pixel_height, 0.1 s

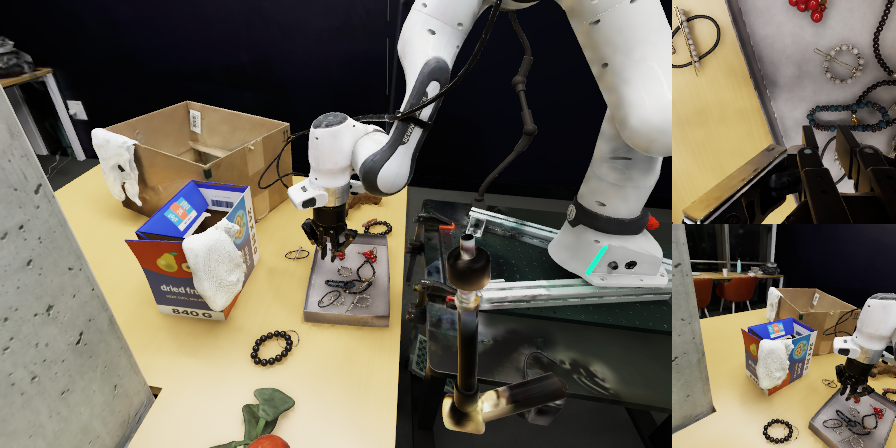R -17 592 719, -2 100 3, 93 3 -37, 21. Camera 683, 0 57 82, 100 0 0

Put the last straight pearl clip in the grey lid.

R319248092497492497499
